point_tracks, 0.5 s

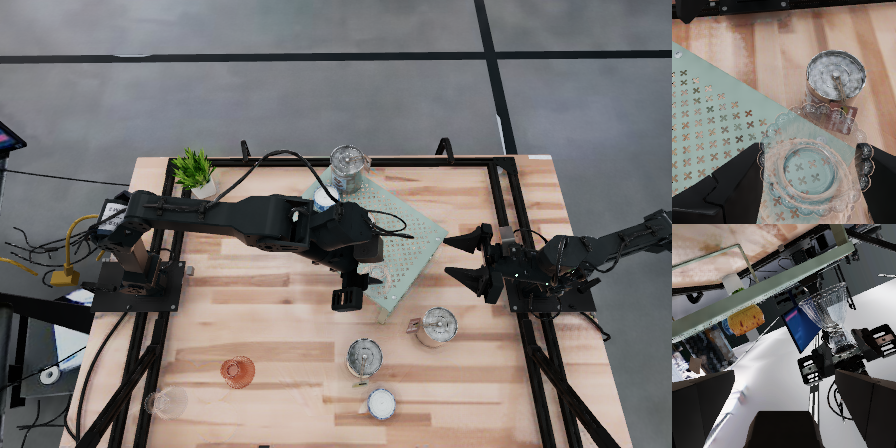R 227 63 761, -98 -14 12, -19 61 -77, 80. L 75 85 704, 70 35 62, -10 91 -41, 38. Camera 934, 0 -42 -91
0: (512.3, 265.0, 0.746)
1: (448.8, 239.5, 0.799)
2: (450.9, 273.4, 0.723)
10: (330.6, 249.8, 0.629)
11: (375.8, 285.3, 0.692)
12: (377.5, 255.2, 0.715)

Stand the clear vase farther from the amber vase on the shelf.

10: (334.7, 247.9, 0.640)
11: (380.0, 271.9, 0.710)
12: (380.2, 261.8, 0.719)
